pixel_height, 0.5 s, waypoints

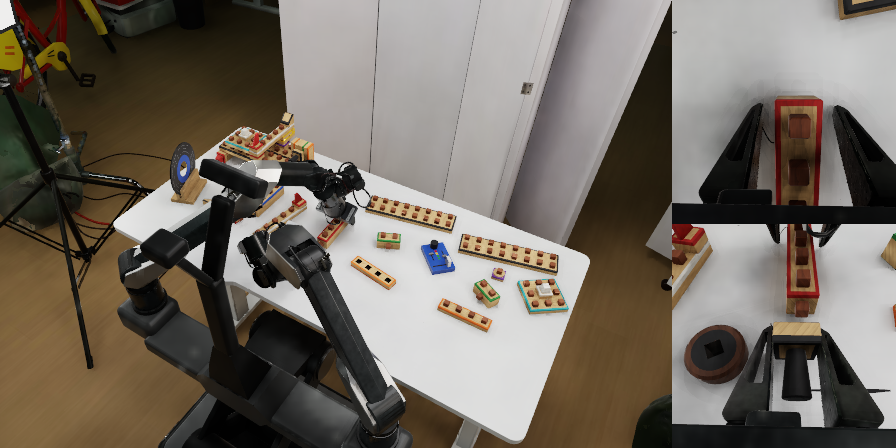R -78 1000 946, 49 36 80, 85 0 -52, 31. L 17 1018 1085, 25 88 41, 85 0 -52, 56. Camera 1042, 0 69 72, 100 0 0

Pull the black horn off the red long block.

R325260047455488497469 L335209063497507506501
